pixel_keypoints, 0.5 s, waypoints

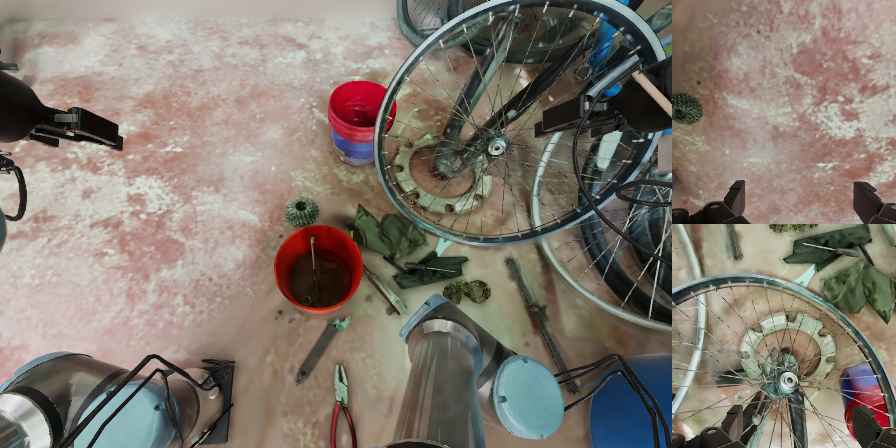R 361 -147 451, -5 -3 100, -100 2 -5, 88. L -377 -125 436, -6 3 100, -100 -4 -6, 88. Camera 743, 3 -45 -89

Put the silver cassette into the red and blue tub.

L374340972380371878415413835
